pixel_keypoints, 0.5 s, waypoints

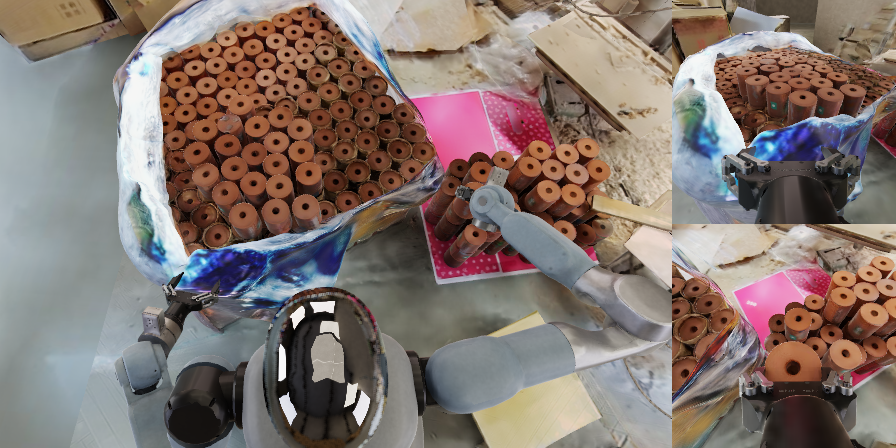R 418 -84 1232, 18 -13 97, 93 35 -12, 78. L -364 140 1106, 17 -54 82, 98 17 -9, 104. Camera 1653, 0 -36 -93

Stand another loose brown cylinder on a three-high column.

R657499572642487563659497567
